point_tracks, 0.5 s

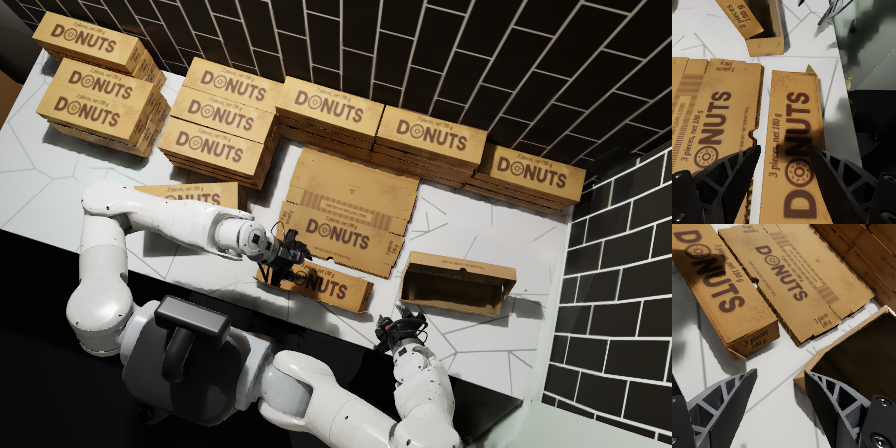R 144 237 1270, -17 -39 90, 78 -62 -12, 45. L -82 114 1286, 54 36 76, -30 93 -23, 45. Camera 1412, 0 -22 -97
0: (405.0, 343.1, 1.162)
1: (381.3, 322.3, 1.274)
2: (401.1, 307.5, 1.267)
10: (276.1, 253.0, 1.195)
11: (301.1, 279.1, 1.279)
12: (308.8, 255.8, 1.293)

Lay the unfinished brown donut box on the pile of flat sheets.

0: (394.6, 310.6, 1.169)
1: (376.5, 311.9, 1.286)
2: (385.0, 288.9, 1.287)
10: (229.8, 246.2, 1.208)
11: (250.9, 270.2, 1.306)
12: (258.9, 247.3, 1.320)
